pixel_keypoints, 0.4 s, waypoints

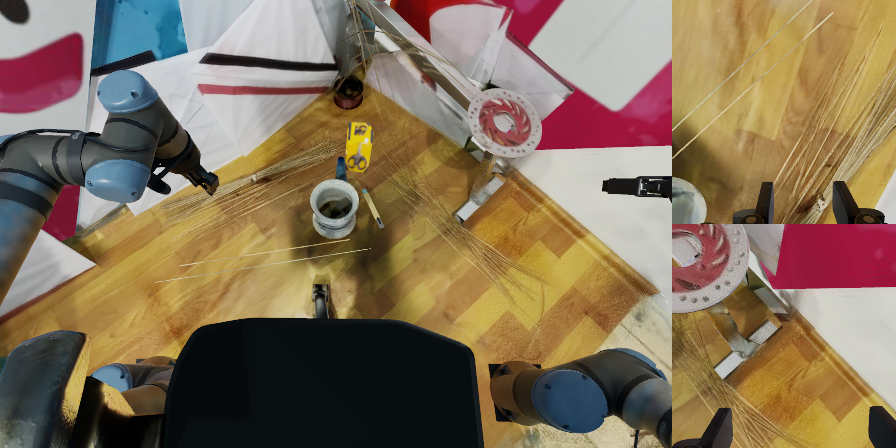R 552 -71 633, 3 -13 99, 100 2 -2, 88. L -315 -91 800, 1 37 93, -86 -47 19, 42. Camera 986, 0 -37 -93

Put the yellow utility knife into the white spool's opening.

R752430667684436635733425640 L347402500358434501380453499
